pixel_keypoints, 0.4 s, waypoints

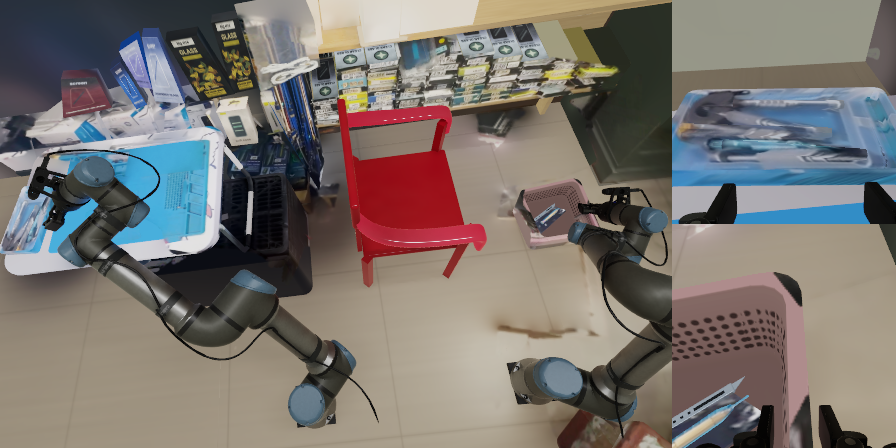R 968 -70 1483, -5 -21 98, 100 -5 4, 32. L -812 -36 1091, -78 28 56, -2 -90 43, 84. Camera 1516, -9 -43 -90

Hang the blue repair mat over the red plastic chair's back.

R777474472745467474761466474 L264463450262451465242486473
